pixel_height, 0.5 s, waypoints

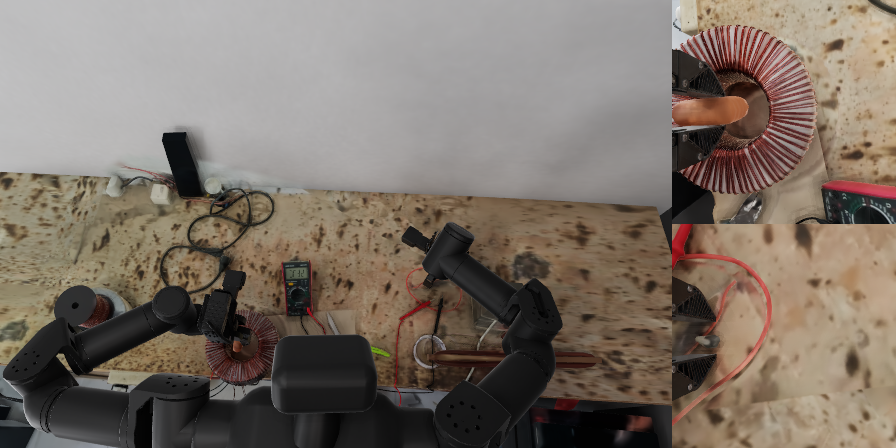R 305 1269 479, 0 100 0, 60 0 80, 31. L -252 1163 265, 0 100 0, 99 0 -12, 27. Camera 1282, 0 89 47, 100 -1 0

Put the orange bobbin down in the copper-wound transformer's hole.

R432278012500500500499 L238339119500500500473
